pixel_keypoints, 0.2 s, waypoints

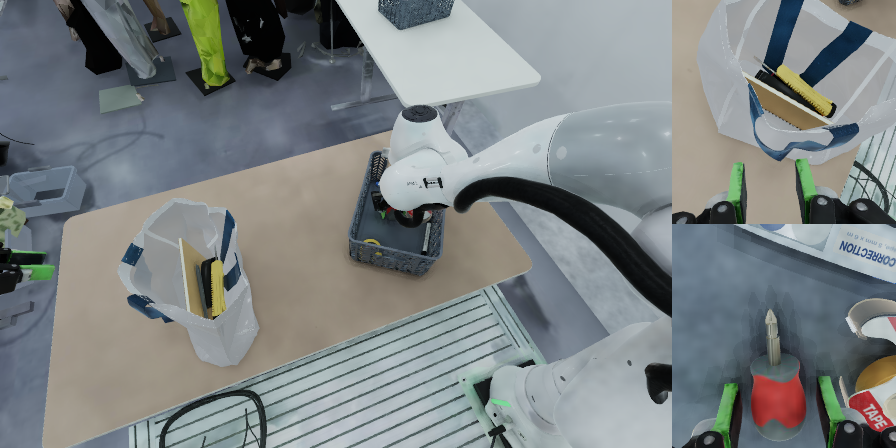R 163 -32 893, 0 51 86, 100 -7 4, 47. L -452 62 473, 48 10 87, 77 44 -47, 33. Camera 774, -1 -51 -86

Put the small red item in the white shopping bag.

R564445499546484499566482499 L107563500211575497200548502
